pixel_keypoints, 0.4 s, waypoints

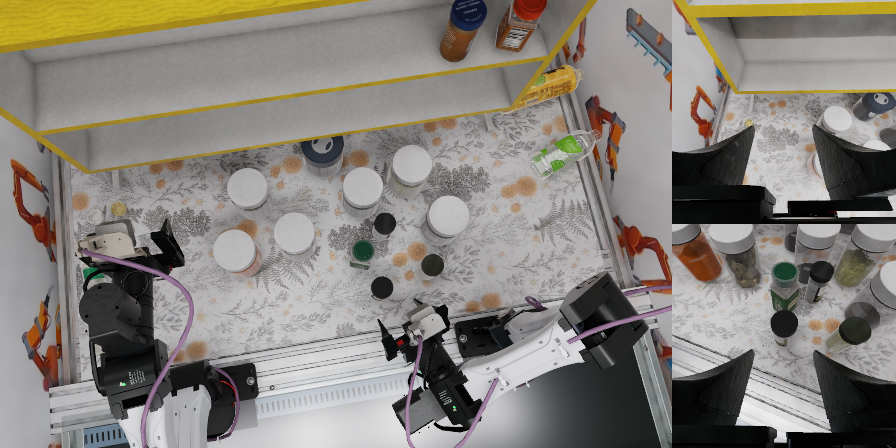R 118 168 1007, -46 -73 51, 87 -47 11, 76. L -314 6 861, -16 -89 43, 99 -16 4, 77. Camera 1130, 0 -22 -98

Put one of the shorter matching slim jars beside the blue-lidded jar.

R582689566528627539572589539 L307611500335498500279513500
